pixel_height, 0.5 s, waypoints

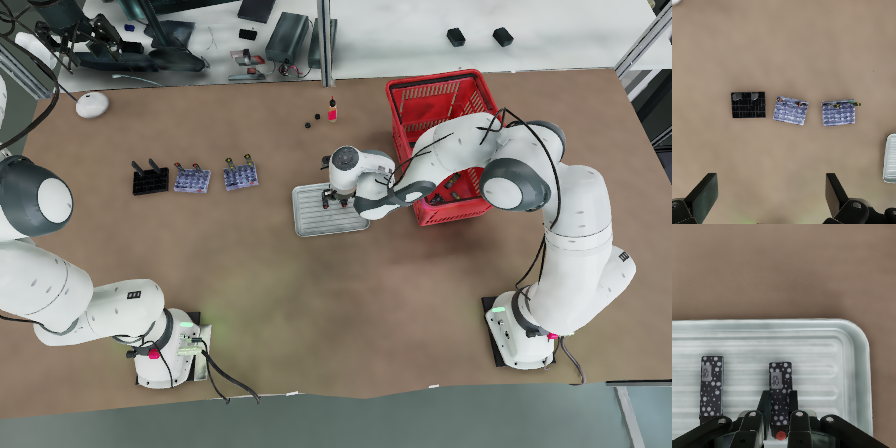R 13 1141 605, 0 98 20, 99 -3 15, 19. L -570 635 706, 1 100 -1, 99 -1 15, 88. Camera 1166, -1 91 41, 100 1 0

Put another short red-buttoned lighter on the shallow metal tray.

R343198023500500500481
